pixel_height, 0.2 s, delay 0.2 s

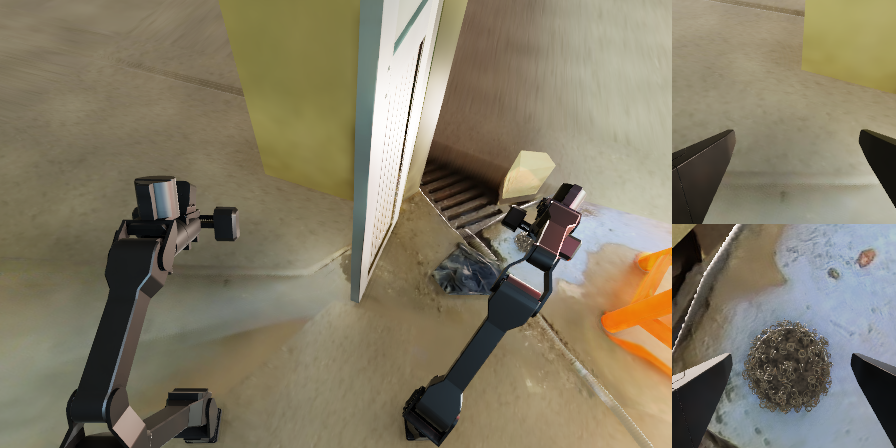R 565 864 547, 30 88 37, 77 0 -63, 86. L -269 611 438, 0 63 78, 100 1 0, 86. Camera 908, 1 83 56, 100 -1 0

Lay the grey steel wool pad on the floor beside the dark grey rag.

R531241024499500500500 L201214297
